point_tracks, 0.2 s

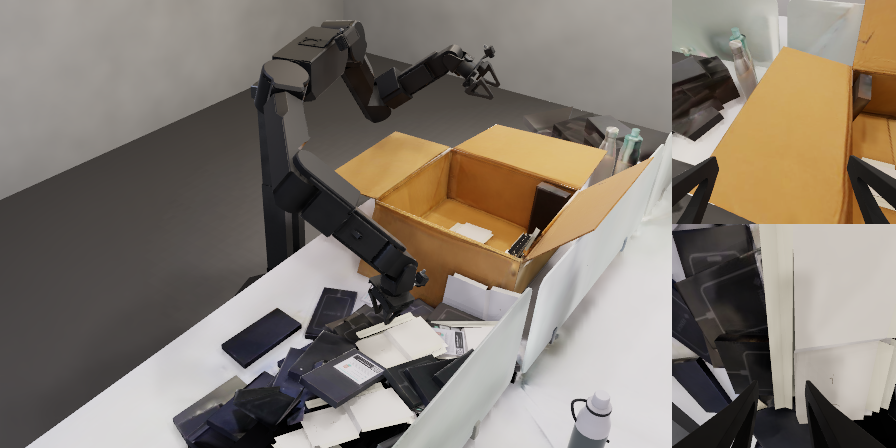R 114 221 1626, -18 78 59, 54 59 -61, 37. L 503 -430 2158, 78 62 4, -39 53 -75, 99. Base. Camera 1249, 0 -83 -56
0: (395.0, 278.8, 1.555)
1: (376.6, 307.6, 1.643)
2: (390.2, 323.3, 1.609)
10: (464.0, 66.2, 2.153)
11: (489.1, 97.0, 2.113)
12: (496.9, 82.8, 2.203)
base: (0.000, 0.000, 0.000)

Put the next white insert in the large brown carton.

0: (394.7, 280.1, 1.555)
1: (376.1, 308.6, 1.644)
2: (389.9, 324.8, 1.609)
10: (464.0, 66.2, 2.154)
11: (489.1, 97.0, 2.113)
12: (496.9, 82.8, 2.203)
